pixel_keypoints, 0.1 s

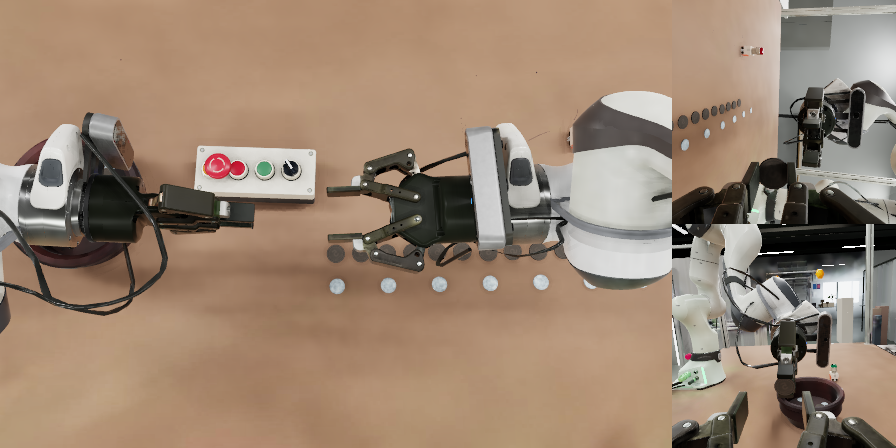R 0 -11 638, -100 4 3, -3 -98 20, 50. L -108 -10 664, 99 5 16, 17 -22 -96, 27. Camera 892, 2 -18 -98

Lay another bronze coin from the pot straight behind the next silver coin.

R576472524471518515472429513 L323475497428471491430477454
